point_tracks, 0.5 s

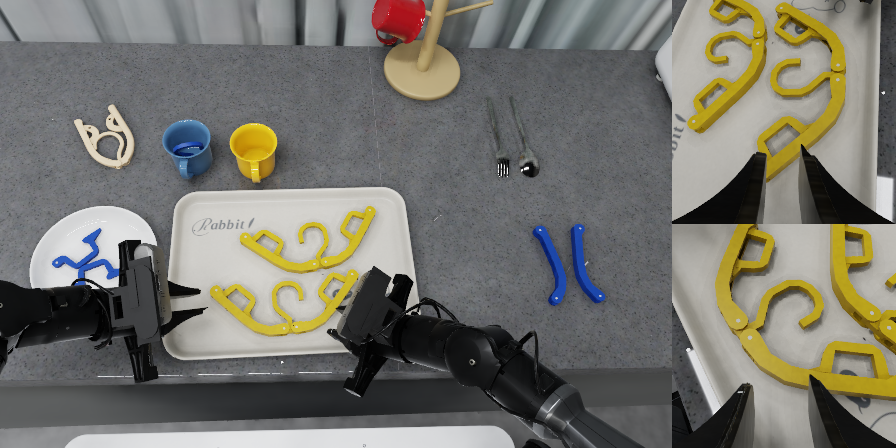R 8 137 701, -68 -1 74, 44 -81 40, 28. L -189 102 652, 62 2 79, 19 97 -17, 19. Camera 745, 6 -46 -89
0: (410.0, 338.5, 0.612)
1: (334.3, 338.9, 0.691)
2: (349.4, 308.3, 0.710)
10: (96.6, 314.6, 0.557)
11: (191.2, 318.4, 0.648)
12: (186.8, 288.0, 0.655)

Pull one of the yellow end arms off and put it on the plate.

0: (363.4, 331.5, 0.614)
1: (291.7, 341.5, 0.687)
2: (303.9, 308.8, 0.707)
10: (103.8, 310.3, 0.558)
11: (197.0, 315.2, 0.649)
12: (193.0, 283.7, 0.656)
